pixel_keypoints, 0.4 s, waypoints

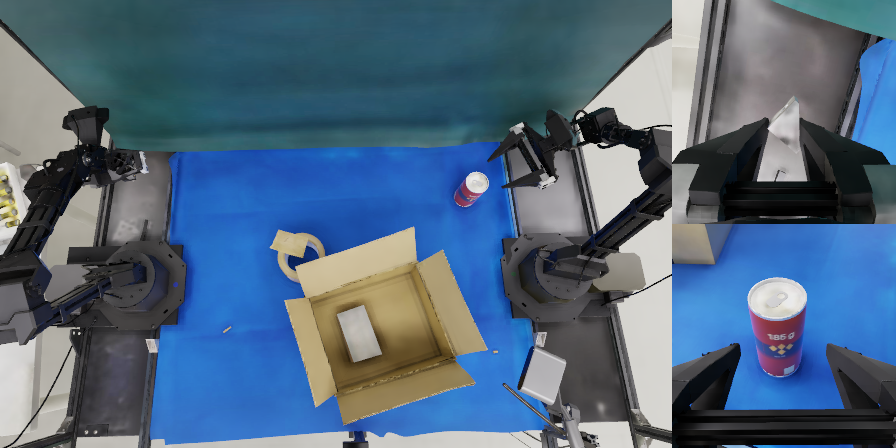R 376 -120 974, -86 43 27, -36 -89 26, 64. L -489 -119 982, -6 -1 100, 97 -23 6, 20. Camera 1006, 0 -27 -96

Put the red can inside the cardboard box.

R714385500672448499653397501 L277409439306421447297424447
